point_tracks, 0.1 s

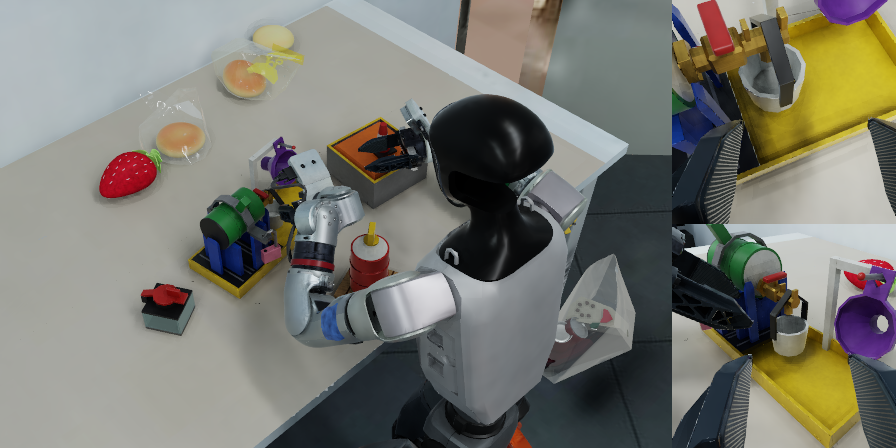R 55 -114 1438, -97 22 -11, -23 -69 69, 43. L -64 -30 1403, -41 -5 91, 86 -35 37, 56. Camera 1089, 0 -70 -72
0: (434.7, 143.2, 1.451)
1: (372.7, 169.4, 1.416)
2: (363.2, 146.1, 1.460)
10: (326.7, 208.5, 1.293)
11: (317.7, 198.2, 1.417)
12: (278.0, 213.7, 1.389)

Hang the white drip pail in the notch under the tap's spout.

0: (434.7, 143.4, 1.451)
1: (372.7, 169.6, 1.416)
2: (363.2, 146.2, 1.460)
10: (326.6, 214.3, 1.264)
11: (329.2, 197.5, 1.386)
12: (284.8, 208.3, 1.368)
